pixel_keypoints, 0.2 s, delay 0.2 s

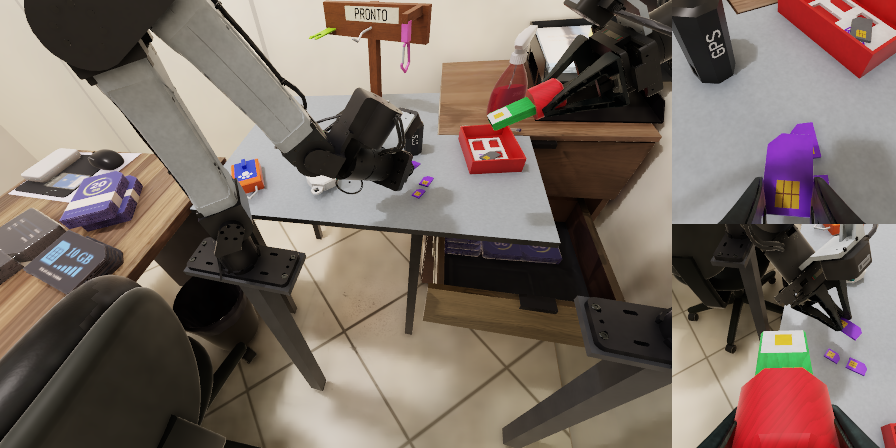R 282 -165 401, -75 42 51, 7 -72 69, 40. L 133 -112 596, 65 -9 75, 71 41 -57, 24. Camera 438, -14 -67 -73

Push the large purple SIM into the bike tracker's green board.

R829214500720327506704301495 L519387436581396387568383394
